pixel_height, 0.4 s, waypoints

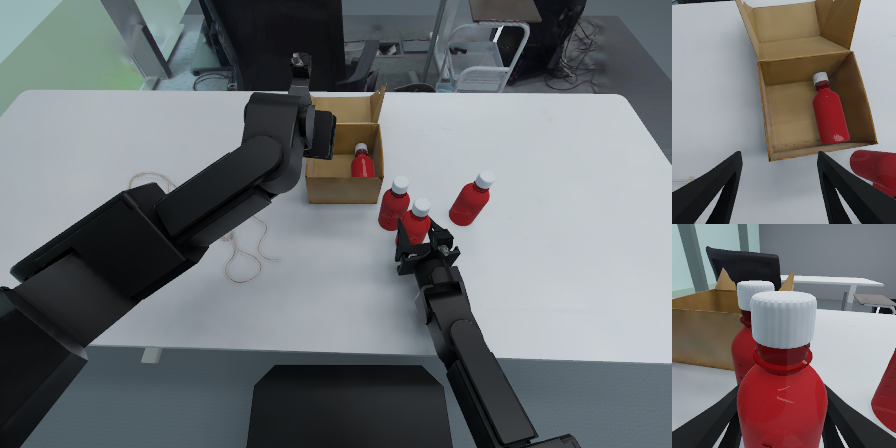R 144 507 290, -16 4 99, 99 -1 16, 51. L -54 384 389, 11 79 60, 99 -1 -16, 59. Base. Camera 580, -1 87 50, 100 2 0

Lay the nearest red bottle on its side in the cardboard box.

R421218109477500496461 L269132237516502498502 B500500499
